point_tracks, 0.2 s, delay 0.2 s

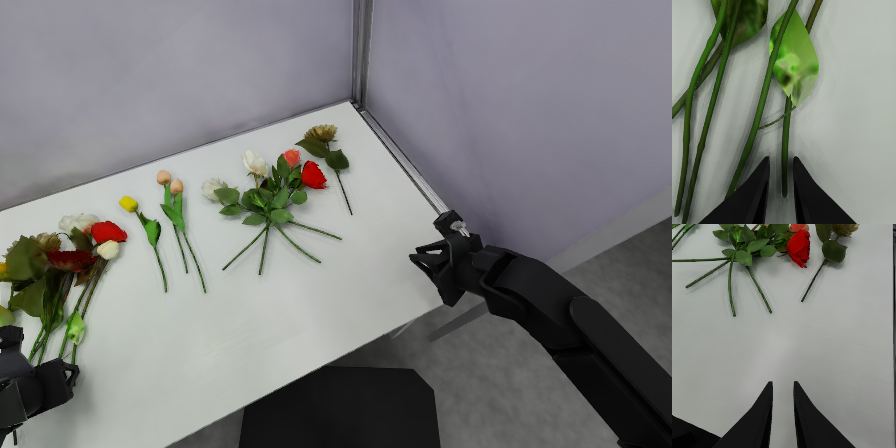R 143 55 518, -55 -16 82, 71 -61 36, 16. L -473 264 525, -17 13 98, 92 -33 21, 18. Base. Camera 607, 1 -50 -87
0: (485.1, 276.6, 0.420)
1: (412.3, 262.5, 0.512)
2: (424.9, 249.1, 0.525)
10: (4.8, 405.8, 0.408)
11: (78.7, 369.2, 0.529)
12: (55.0, 378.6, 0.521)
base: (0.000, 0.000, 0.000)

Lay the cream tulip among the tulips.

0: (484.9, 276.7, 0.420)
1: (412.0, 262.6, 0.512)
2: (424.8, 249.0, 0.525)
10: (7.2, 404.8, 0.410)
11: (80.9, 368.3, 0.531)
12: (56.4, 378.0, 0.523)
